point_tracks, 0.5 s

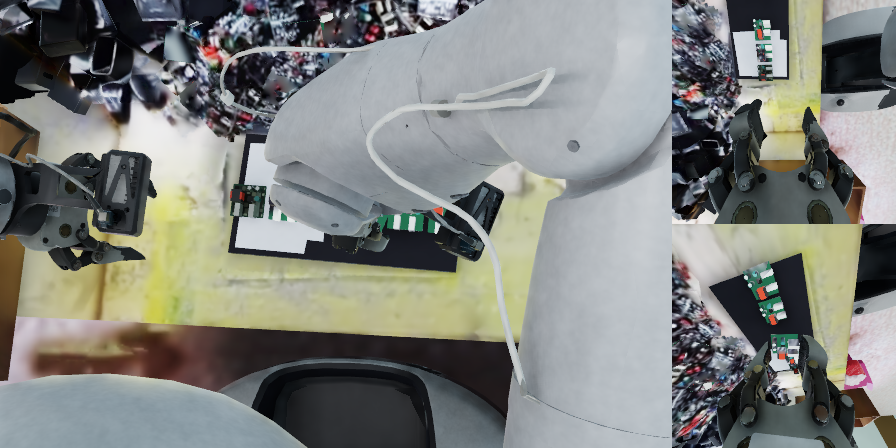R 35 -13 886, 15 15 98, -36 93 -8, 38. L -195 -1 854, 63 12 77, -9 99 -8, 52. Camera 942, -16 -14 -98
0: (355.7, 189.0, 0.769)
1: (381.3, 184.2, 0.888)
2: (360.4, 238.0, 0.884)
10: (24.0, 205.4, 0.762)
11: (131.0, 259.5, 0.852)
12: (139.4, 185.9, 0.857)

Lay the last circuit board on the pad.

0: (341.2, 182.6, 0.780)
1: (361.9, 183.3, 0.900)
2: (357.3, 225.4, 0.895)
10: (-14.8, 211.9, 0.767)
11: (104.0, 265.3, 0.847)
12: (111.5, 190.0, 0.854)
